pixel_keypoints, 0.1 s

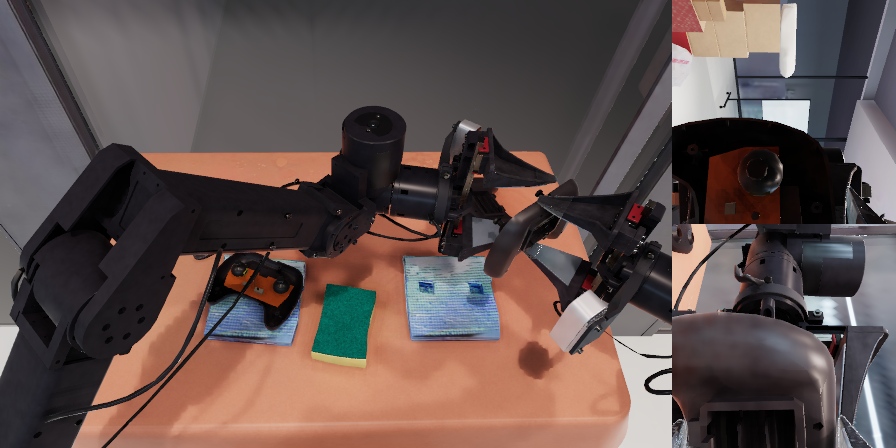R 216 2 554, -80 -47 38, 0 -62 -78, 69. L 207 -16 570, 99 14 -9, 2 -63 -78, 81. Camera 649, 0 -62 -79

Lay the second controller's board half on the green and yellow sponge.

R824592500700523473713481531 L585456495714426491684523498
